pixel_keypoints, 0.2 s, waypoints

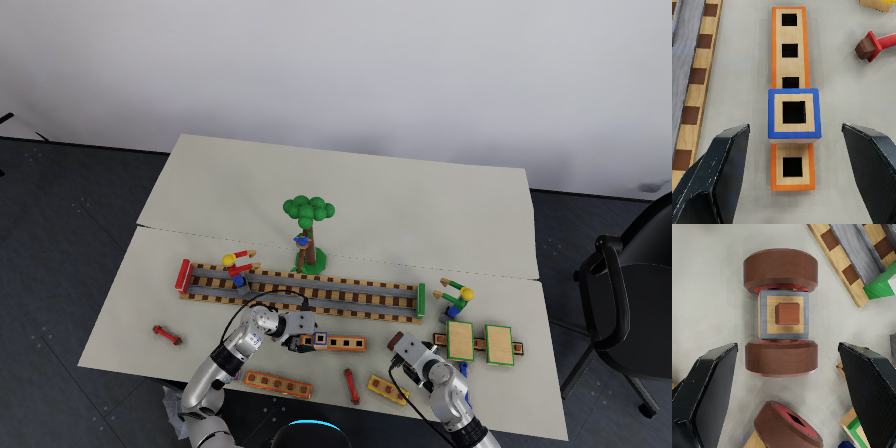R 183 308 984, -21 -2 98, 67 -73 13, 56. L -56 272 1010, 70 38 60, -5 87 -50, 53. Camera 1073, 1 -49 -87

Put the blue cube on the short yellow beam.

R604716492566709486583672491 L438651500476689502478648498
